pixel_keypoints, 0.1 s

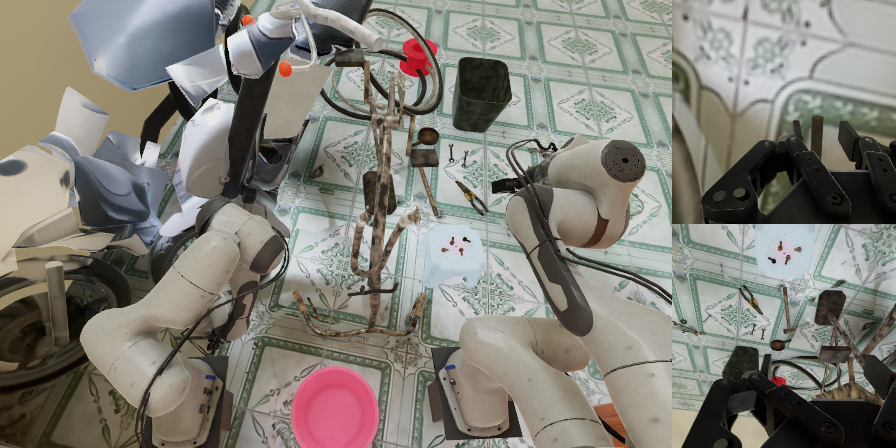R 431 -85 914, -2 3 100, -100 4 -2, 88. L -422 414 1386, 3 51 86, 0 86 -51, 41. Camera 1424, 1 -53 -85

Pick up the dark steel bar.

L376655507385679508387659504
